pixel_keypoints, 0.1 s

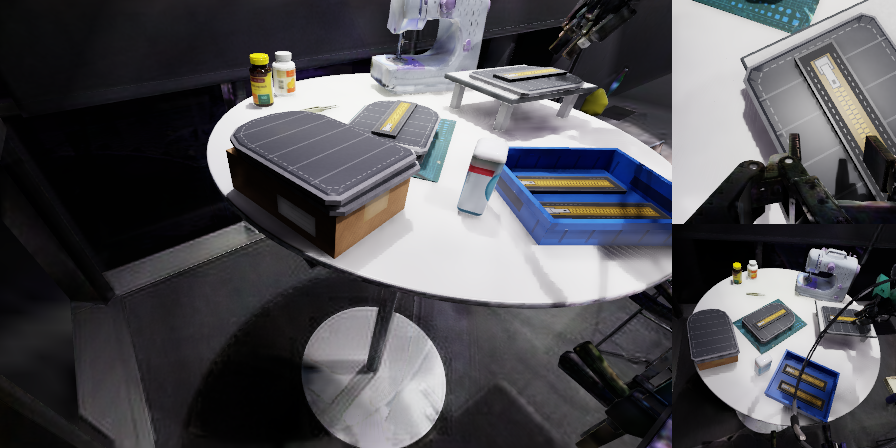R 454 -347 647, -53 65 54, 4 -62 79, 50. Camera 273, 4 -78 -63

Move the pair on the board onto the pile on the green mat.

R812151450746238453733234460
